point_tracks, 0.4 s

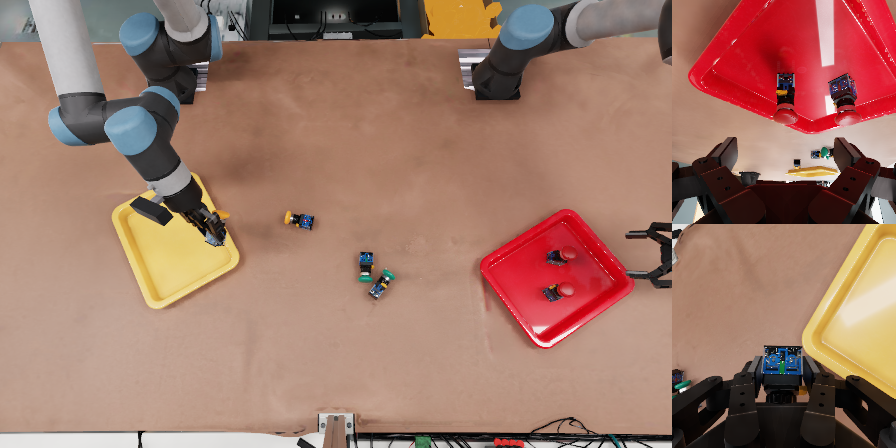R -282 21 792, 22 64 73, -82 -28 50, 36. L 678 70 808, -72 4 70, -25 92 -31, 85. Camera 942, -1 -33 -94
0: (183.2, 196.0, 0.704)
1: (219.9, 236.9, 0.778)
2: (203.9, 229.6, 0.806)
10: (704.6, 255.5, 0.724)
11: (629.6, 276.1, 0.792)
12: (629.1, 233.3, 0.824)

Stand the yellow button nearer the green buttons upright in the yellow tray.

0: (173.4, 211.4, 0.750)
1: (208.8, 242.5, 0.836)
2: (205.4, 238.3, 0.848)
10: (704.6, 255.5, 0.724)
11: (629.5, 276.1, 0.792)
12: (629.0, 233.2, 0.824)
